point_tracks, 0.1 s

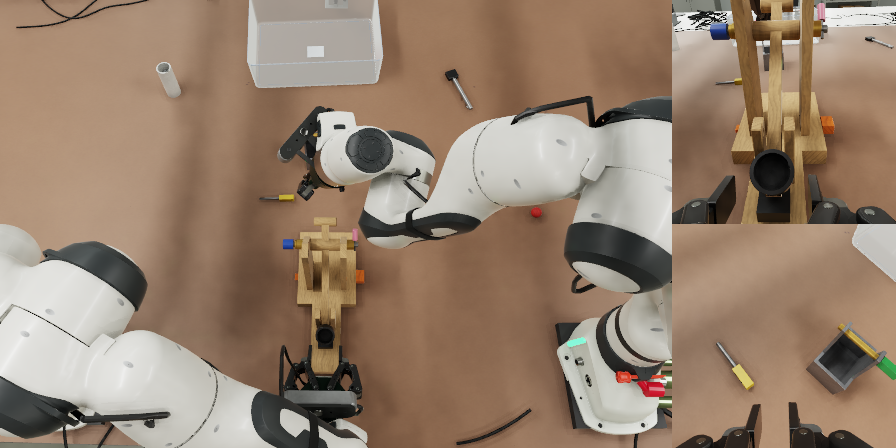R -50 -105 1165, -30 -1 95, 61 -77 19, 23. L -20 244 1062, 3 -64 76, 100 2 -3, 55. Camera 1154, -1 -42 -91
0: (328.8, 169.3, 1.050)
1: (305.9, 181.9, 1.161)
2: (318.7, 166.5, 1.169)
10: (322.2, 408.1, 0.970)
11: (345.0, 352.3, 1.061)
12: (306.0, 351.3, 1.063)

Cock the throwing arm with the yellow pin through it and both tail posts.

0: (327.2, 173.8, 1.047)
1: (303.2, 187.2, 1.156)
2: (315.5, 171.0, 1.165)
10: (322.0, 407.0, 0.970)
11: (343.7, 351.4, 1.062)
12: (305.1, 350.9, 1.064)
